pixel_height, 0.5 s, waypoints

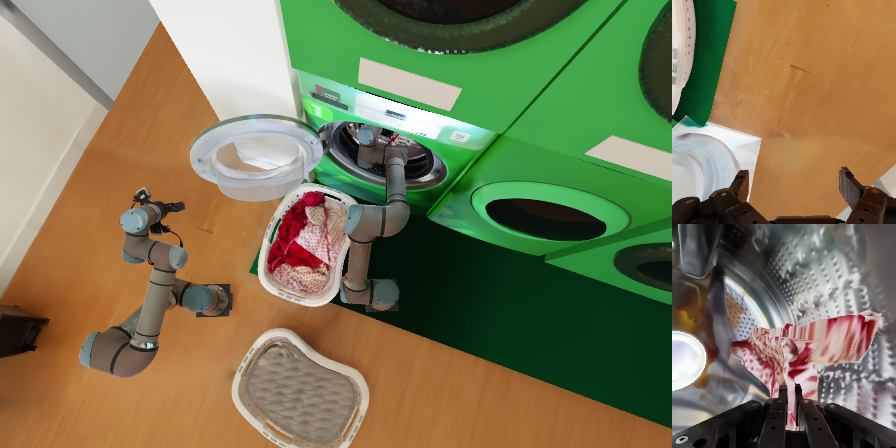R 240 1650 956, 36 66 66, -32 75 -58, 9. L -685 1473 454, -2 88 47, -100 1 -5, 87. Camera 2087, 0 97 24, 100 0 0

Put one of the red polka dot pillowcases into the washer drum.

R384119428497500502491
